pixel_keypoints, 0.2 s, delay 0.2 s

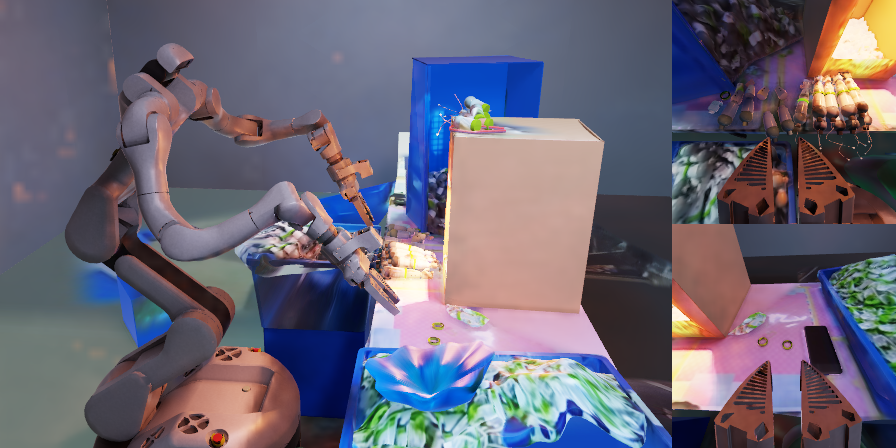R 149 206 1618, 68 71 19, -11 35 -93, 51. L 117 -11 2198, 48 84 24, -11 33 -94, 46. Camera 850, 0 -94 -34

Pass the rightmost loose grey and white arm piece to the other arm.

R531572500561611503561632498 L520451502535500500536489504
